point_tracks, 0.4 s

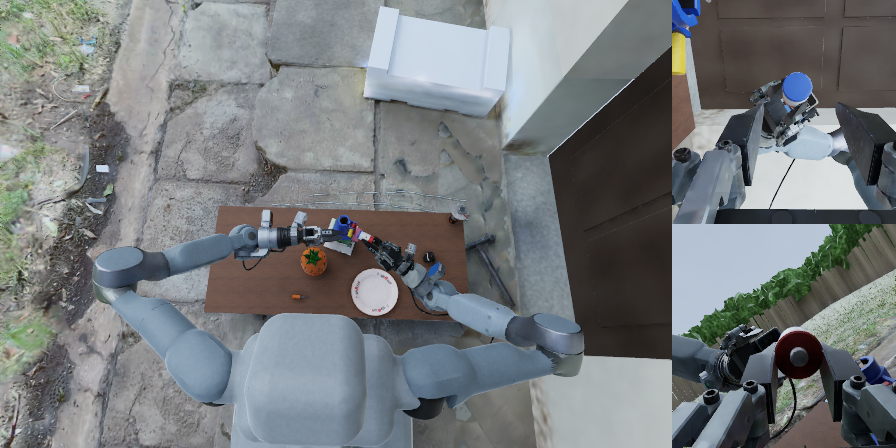R 93 45 1122, -80 -60 -4, 40 -57 72, 26. L 11 34 1125, 100 -5 1, -1 -32 -95, 47. Camera 1529, 0 -31 -95
0: (397.3, 262.2, 1.127)
1: (363.9, 243.2, 1.105)
2: (368.9, 234.3, 1.138)
10: (300.6, 236.9, 1.124)
11: (339.6, 231.9, 1.093)
12: (339.5, 238.2, 1.157)

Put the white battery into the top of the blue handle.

0: (397.3, 262.2, 1.127)
1: (364.5, 242.1, 1.110)
2: (368.2, 235.4, 1.134)
10: (310.3, 236.1, 1.122)
11: (349.9, 231.6, 1.092)
12: (348.9, 237.7, 1.157)
